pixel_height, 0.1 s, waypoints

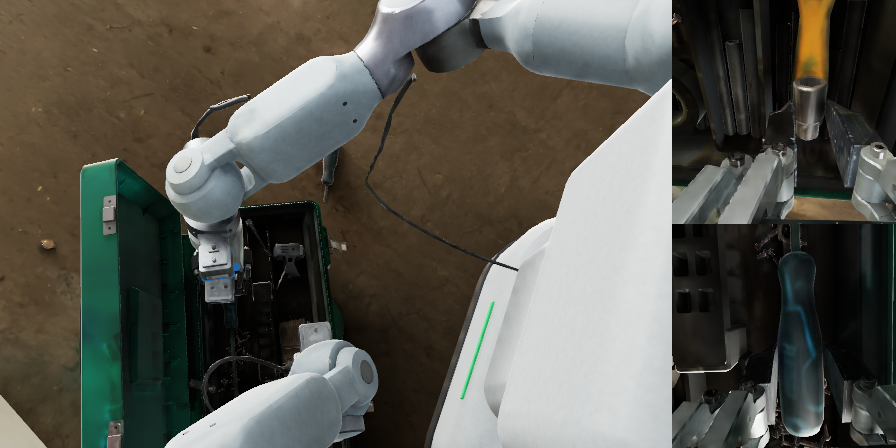R -184 939 172, -7 96 -29, -99 -11 -13, 29. L -50 939 -36, -15 97 -17, 98 18 13, 19. Camera 1100, 0 95 30, 100 0 0

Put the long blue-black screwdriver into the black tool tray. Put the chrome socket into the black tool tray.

R228291163500500500509 L305420162500499499509
